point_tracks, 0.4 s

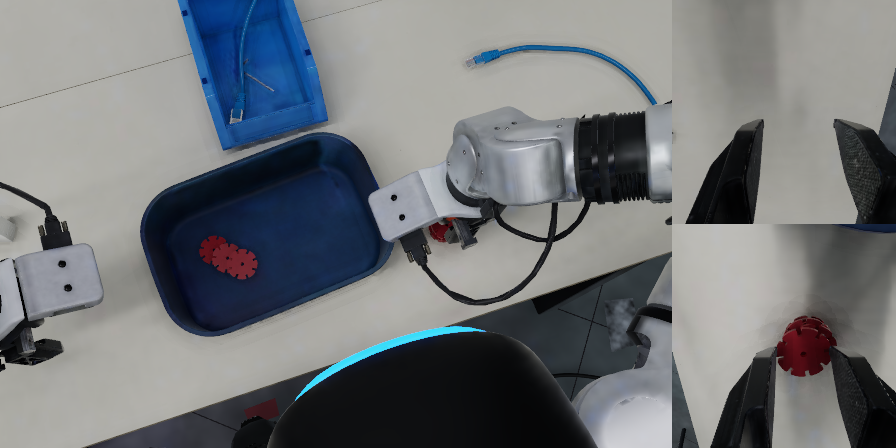R 116 -2 688, -5 35 94, -34 -89 31, 30. L -258 91 592, 13 26 96, 34 90 -29, 41. Camera 693, 0 -30 -96
0: (475.9, 174.1, 0.576)
1: (456.8, 243.7, 0.680)
2: (438.1, 201.1, 0.696)
10: (-40.9, 307.0, 0.477)
11: (56.7, 357.4, 0.584)
12: (42.1, 294.0, 0.601)

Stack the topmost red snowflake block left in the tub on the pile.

0: (475.4, 173.8, 0.580)
1: (455.3, 239.0, 0.686)
2: (438.6, 200.4, 0.700)
10: (-40.9, 306.9, 0.477)
11: (56.7, 357.0, 0.584)
12: (42.2, 294.2, 0.601)
